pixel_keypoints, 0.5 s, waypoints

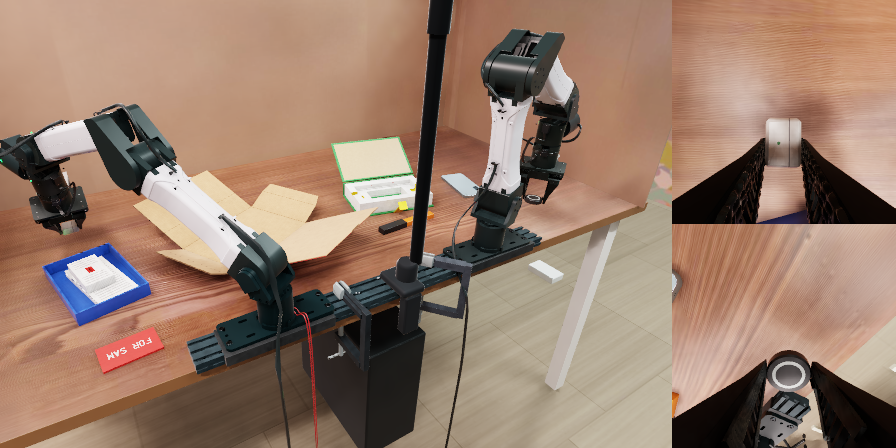R 491 -69 1139, 1 85 53, 88 24 -40, 41. L -607 6 1046, -19 58 79, 86 -29 42, 33. Camera 565, 0 -87 -49

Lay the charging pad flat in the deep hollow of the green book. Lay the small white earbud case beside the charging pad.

R676371508663436503670438520 L247399522263450513254453527
